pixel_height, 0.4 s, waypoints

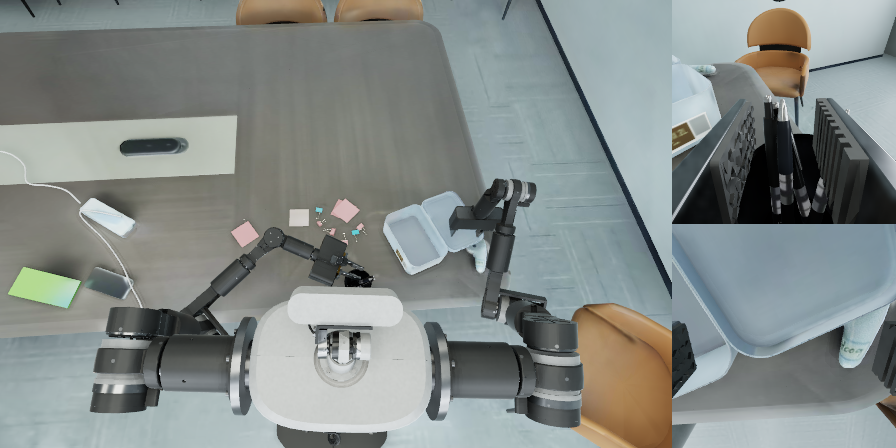R 454 1196 589, 0 100 3, 100 0 -2, 80. L 92 1195 443, 92 23 -32, -33 2 -94, 27. Camera 1345, 2 89 46, 100 -2 0

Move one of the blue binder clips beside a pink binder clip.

R465232149 L350254187520500508509
